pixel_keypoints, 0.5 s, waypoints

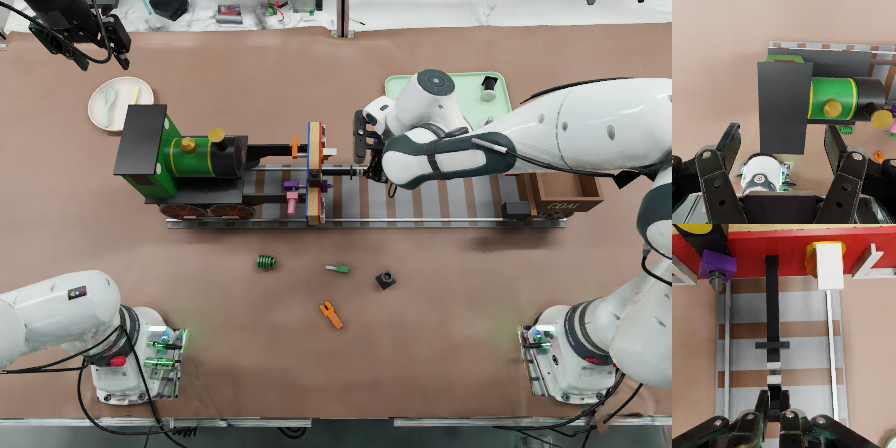R 91 -131 1011, -24 34 91, 0 -94 35, 10. L -426 -294 738, 1 36 93, 100 -3 0, 70. Camera 1039, -1 -35 -94

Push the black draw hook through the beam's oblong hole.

R544387499529428501528418498 L230182500298263500247265500
